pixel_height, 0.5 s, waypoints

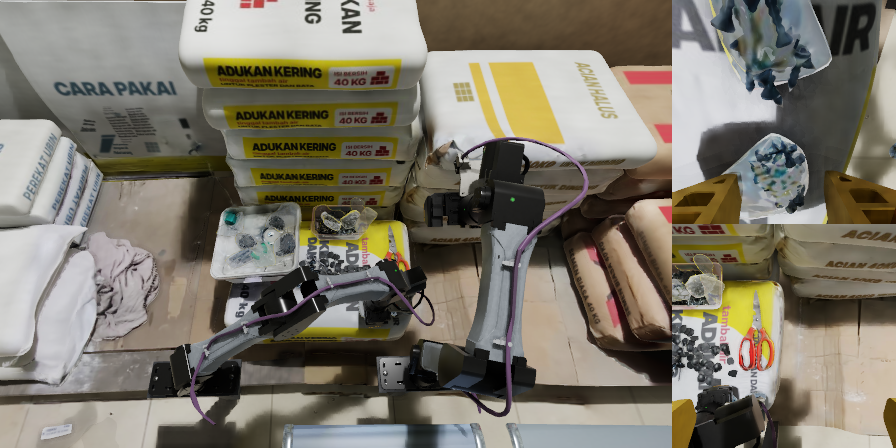R 263 654 392, 0 88 47, 100 -2 3, 93. L 119 1017 283, -7 100 -1, 9 -1 -100, 38. Camera 1036, 2 88 48, 100 -2 0

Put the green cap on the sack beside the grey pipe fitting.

R457212381500500500500 L347284142503510492501
